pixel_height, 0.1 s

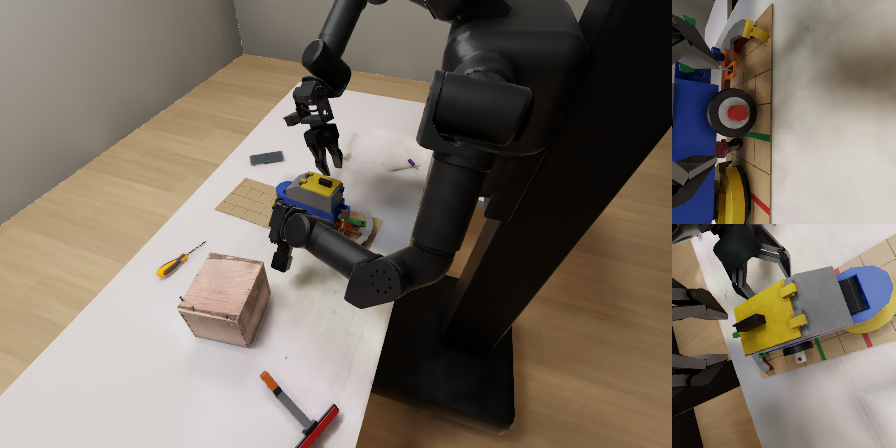R -11 611 797, 28 92 -26, 70 -2 71, 40. L -64 770 712, 33 71 62, -89 2 45, 91. Camera 851, 0 73 68, 100 0 0

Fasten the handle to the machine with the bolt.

R334168237492513489501 L314227081500500500501
